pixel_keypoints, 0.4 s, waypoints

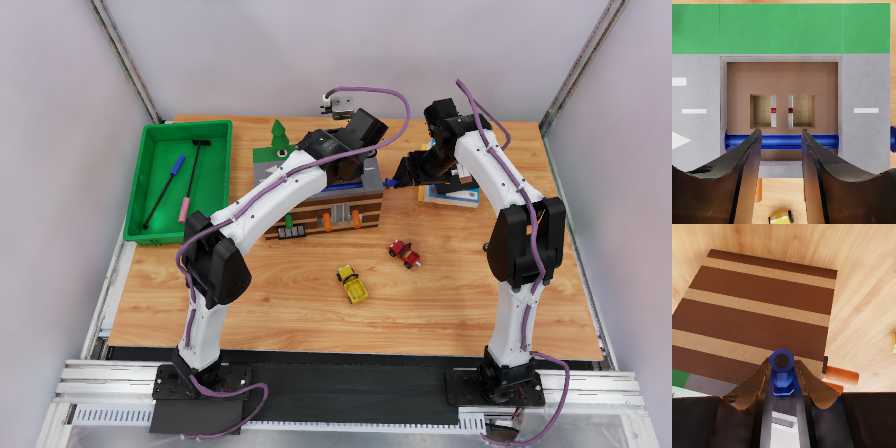R 149 -99 999, -27 29 92, 13 96 -27, 16. L 4 -129 931, -10 -32 94, 99 -11 6, 27. Camera 960, 0 -51 -86

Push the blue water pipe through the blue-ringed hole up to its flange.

R581405498559431496560444501 L508429500513410500489414500
